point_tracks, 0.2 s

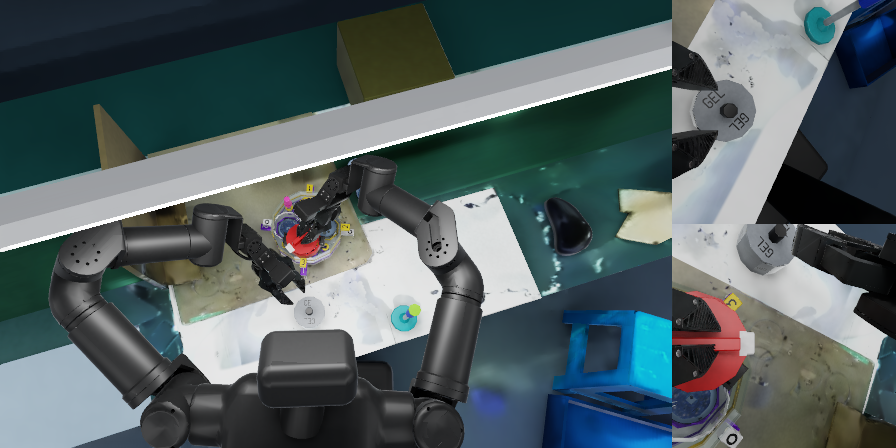R -95 35 1241, -45 61 66, -65 -72 23, 12. L -110 189 1178, 41 64 65, -69 68 -23, 39. Camera 1329, 1 -32 -95
0: (320.3, 209.7, 1.162)
1: (305.9, 240.7, 1.237)
2: (298.6, 232.4, 1.244)
10: (272.3, 268.9, 1.099)
11: (287.0, 302.5, 1.171)
12: (302.8, 286.6, 1.185)

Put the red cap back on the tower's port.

0: (321.3, 210.6, 1.166)
1: (305.9, 240.0, 1.242)
2: (301.4, 234.8, 1.247)
10: (272.3, 268.9, 1.099)
11: (286.9, 302.6, 1.171)
12: (302.9, 286.4, 1.185)
